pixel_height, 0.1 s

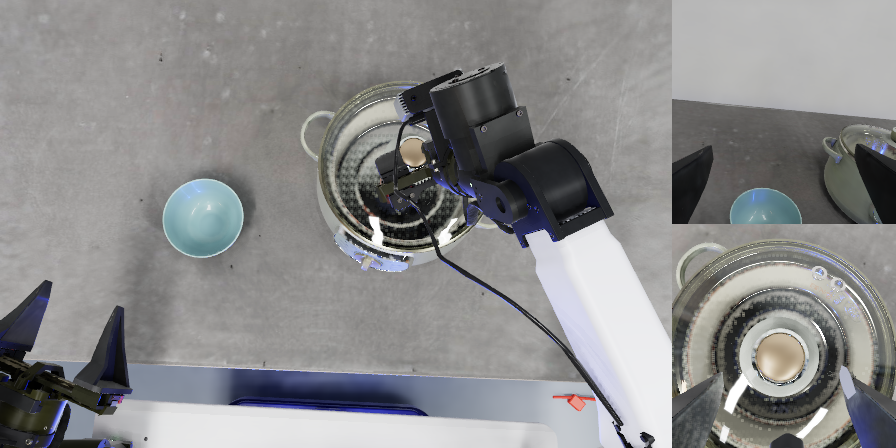R 110 599 199, -17 91 38, 92 1 40, 73. L -256 551 25, 33 7 94, 92 -23 -30, 88. Camera 826, 1 98 19, 100 -1 0

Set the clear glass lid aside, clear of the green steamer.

R427157225499500500499
